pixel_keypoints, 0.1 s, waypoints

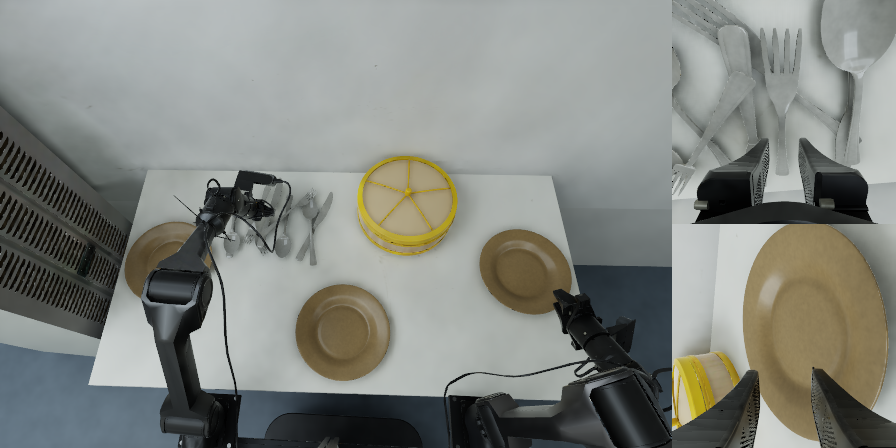R 507 173 891, -8 -49 87, 23 84 49, 28. L -220 -37 1072, 9 7 99, -98 -17 10, 25. Camera 990, -2 -43 -90

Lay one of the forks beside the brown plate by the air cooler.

R758673499724600497723627501 L407479518415486515427490516
